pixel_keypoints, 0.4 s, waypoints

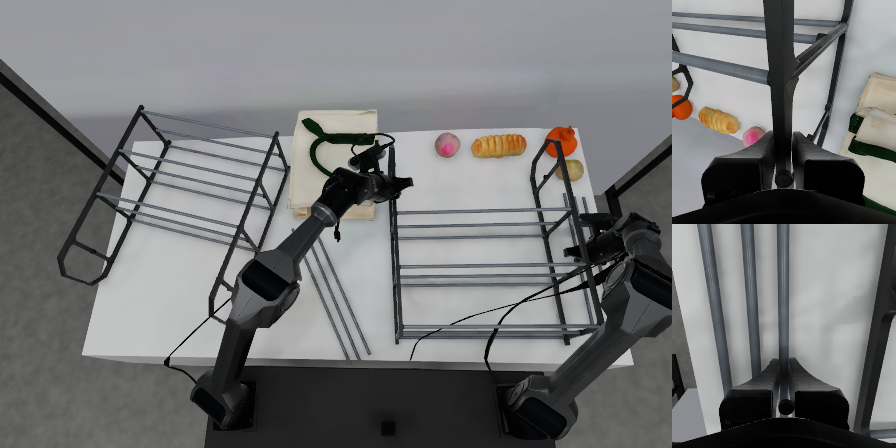R 633 95 1069, 3 38 93, -100 -1 3, 7. L 141 -81 1005, 51 -2 86, -84 18 51, 13. Camera 1084, -8 -38 -92

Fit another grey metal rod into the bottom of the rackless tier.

R810486392785503408776505409 L536446500553451497561449503
